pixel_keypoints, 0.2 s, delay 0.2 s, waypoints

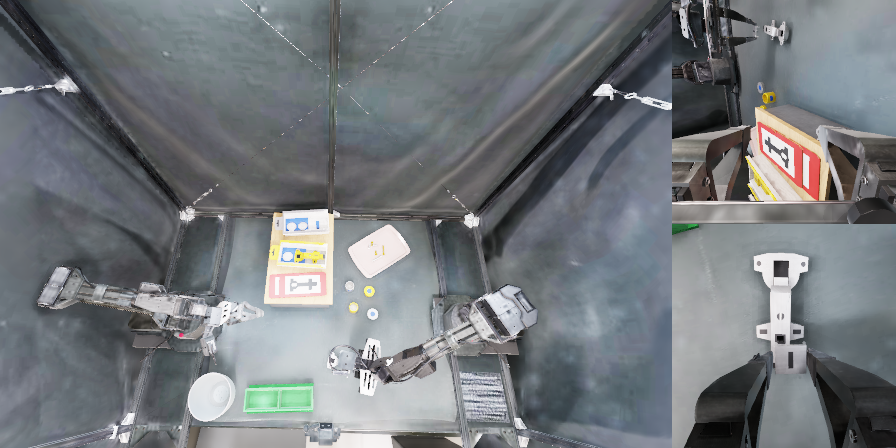R 66 453 982, -41 32 85, 21 -88 43, 24. L -244 278 922, 80 27 54, -60 35 72, 62. Camera 1135, 3 -44 -90

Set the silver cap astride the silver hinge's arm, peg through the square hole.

R539716496518716501520706490 L381629500414639503427633496
